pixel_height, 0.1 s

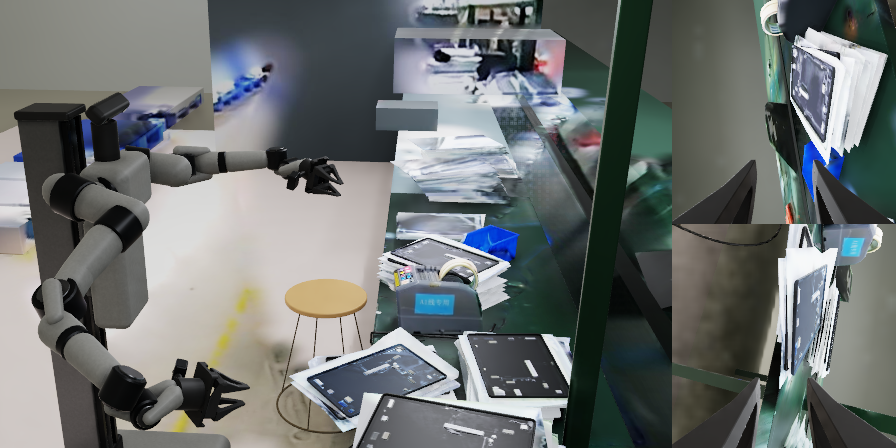R -178 795 1244, 79 34 51, 28 -94 18, 30. L 5 639 2040, 71 26 -66, -19 97 17, 35. Base. Camera 861, 0 34 94, 100 0 0

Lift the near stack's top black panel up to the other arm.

R241394066500500500499 L338188222500500500501 B509496501
